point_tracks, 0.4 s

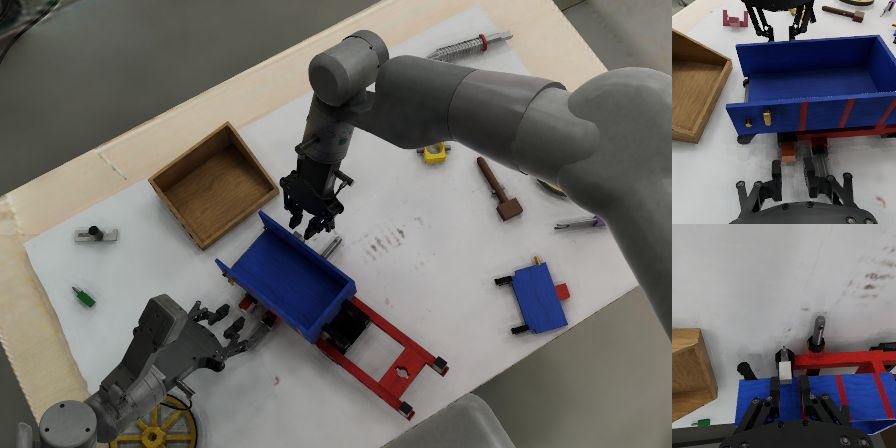R -43 -1 1023, -21 67 71, 77 56 -30, 19. L -145 129 1009, 59 -45 67, 77 56 -31, 21. Camera 1038, 0 -31 -95
0: (322.1, 158.1, 0.938)
1: (293.4, 215.2, 1.029)
2: (315.1, 231.4, 1.017)
10: (160.3, 372.9, 0.928)
11: (238.9, 330.1, 1.002)
12: (216.4, 311.5, 1.015)

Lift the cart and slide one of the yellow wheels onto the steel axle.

0: (357.9, 150.2, 0.921)
1: (319.0, 195.7, 1.021)
2: (346.7, 225.6, 1.002)
10: (160.4, 372.9, 0.929)
11: (238.8, 330.0, 1.003)
12: (216.6, 311.6, 1.015)
